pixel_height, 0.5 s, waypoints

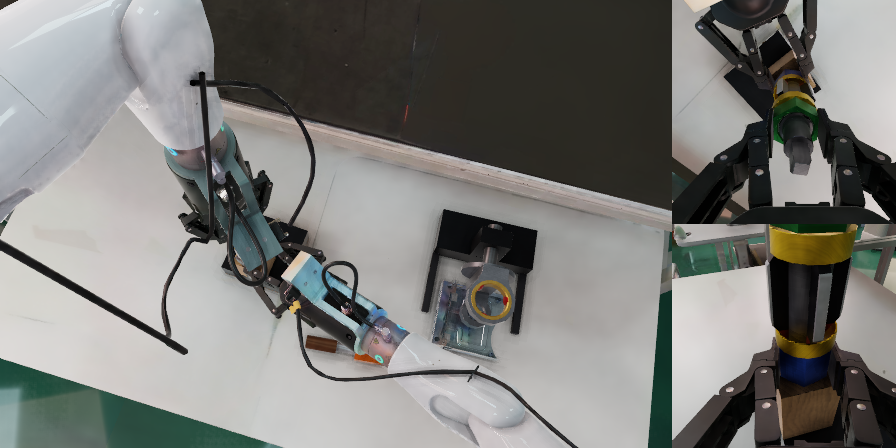R -134 810 256, -77 27 57, 60 0 80, 35. L -133 707 255, 0 100 -1, -84 0 -53, 35. Camera 931, 0 94 35, 100 0 0

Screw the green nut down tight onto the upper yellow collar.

R251252121500500500465 L240229223501505500465
